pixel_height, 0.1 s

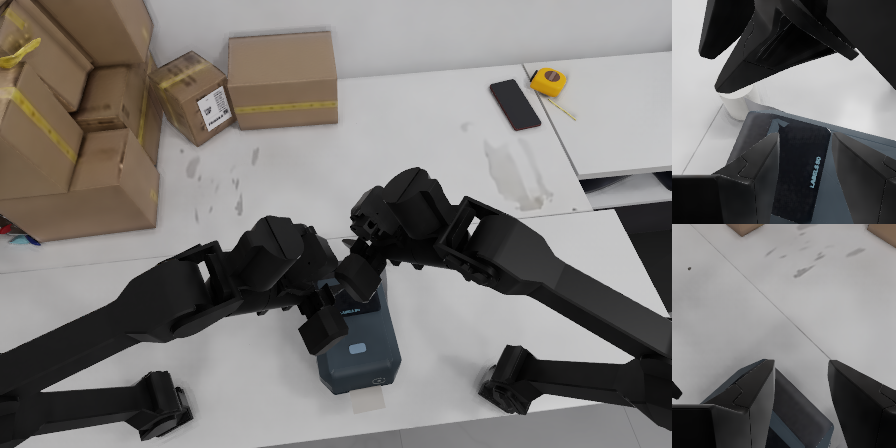R 25 575 292, -61 67 42, 57 0 82, 28. L -6 574 221, 66 67 34, 46 0 -89, 28. Camera 851, 0 88 48, 100 1 0

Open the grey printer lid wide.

R362241271500500499472 L331285271499502501472
